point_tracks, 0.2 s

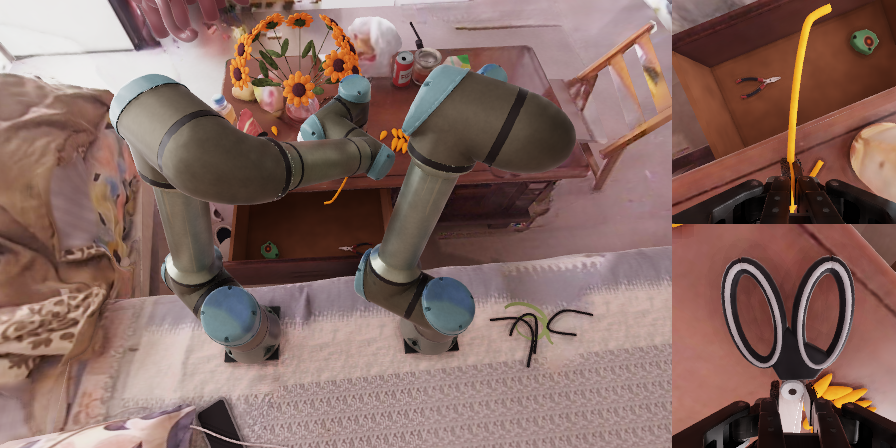R 326 -297 1182, -20 21 96, -77 57 -29, 26. L 47 -177 1106, 1 44 90, -94 -30 16, 4. Camera 1409, -2 -46 -89
0: (453.1, 116.1, 1.067)
1: (439.2, 130.7, 1.189)
2: (429.6, 137.6, 1.175)
10: (352.4, 141.5, 0.999)
11: (347.4, 165.6, 1.108)
12: (354.7, 167.8, 1.104)

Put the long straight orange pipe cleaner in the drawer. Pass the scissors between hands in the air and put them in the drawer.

0: (444.1, 123.2, 1.052)
1: (426.8, 139.9, 1.169)
2: (423.1, 143.5, 1.162)
10: (337.7, 156.6, 0.976)
11: (336.7, 179.3, 1.087)
12: (341.8, 182.7, 1.080)
